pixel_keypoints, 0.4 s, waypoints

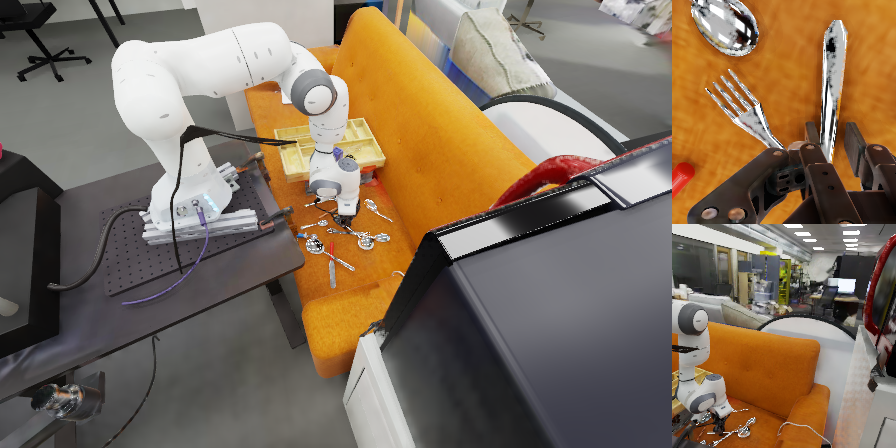R 45 3 1260, 1 58 81, 76 -53 38, 24. Camera 1038, 0 -58 -81

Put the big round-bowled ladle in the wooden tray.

R510473491508501495511497488
